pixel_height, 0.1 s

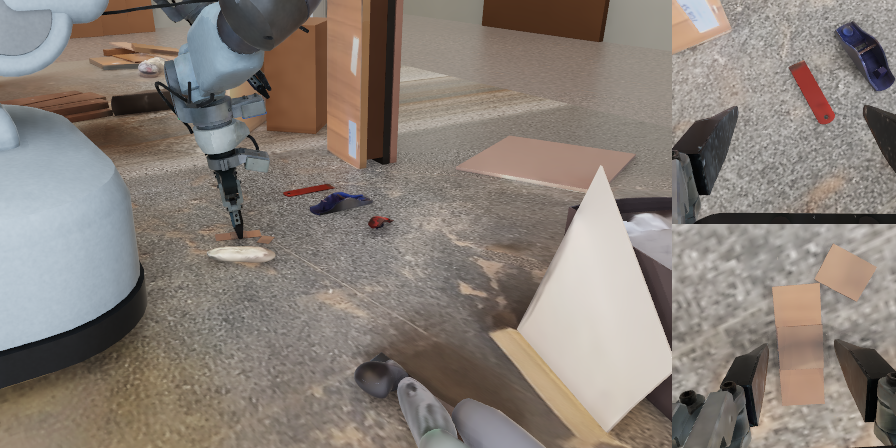R -180 490 1099, 14 99 4, 25 0 -97, 45. L -144 293 1371, 61 79 3, 5 0 -100, 80. Camera 507, 0 40 92, 100 0 0

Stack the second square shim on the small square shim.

R238224025500502500501 L268092213500500500501
